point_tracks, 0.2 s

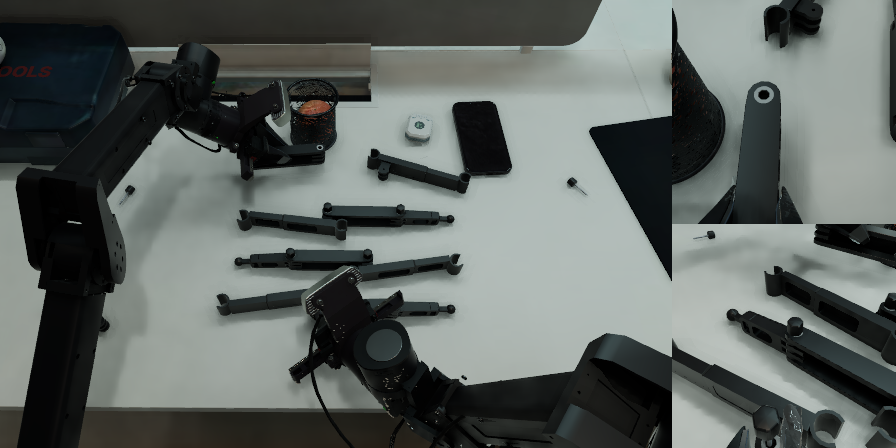R -25 107 711, -55 -44 71, 80 -51 31, 12. L -86 -118 855, 74 26 62, 14 84 -52, 19. Camera 724, -1 -52 -85
0: (370.3, 357.5, 0.626)
1: (308.0, 309.3, 0.706)
2: (327.3, 296.1, 0.716)
10: (219.3, 124.6, 0.781)
11: (284.7, 161.5, 0.844)
12: (282.7, 143.2, 0.865)

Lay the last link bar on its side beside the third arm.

0: (370.9, 358.3, 0.628)
1: (313.2, 308.1, 0.711)
2: (325.1, 300.0, 0.717)
10: (217.2, 120.3, 0.773)
11: (284.3, 151.9, 0.839)
12: (283.3, 142.4, 0.850)
